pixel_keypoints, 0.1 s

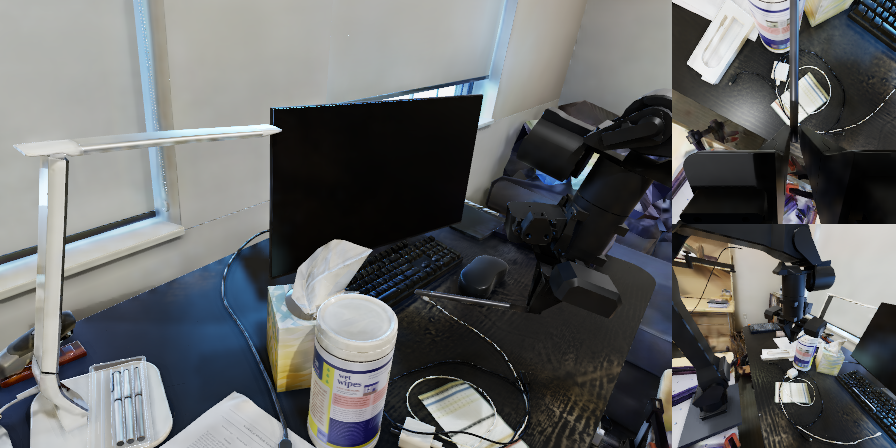R 246 97 588, -31 83 46, 18 -43 89, 7. Camera 591, 8 -89 -45

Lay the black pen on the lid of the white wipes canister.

R691480511643608516642594506
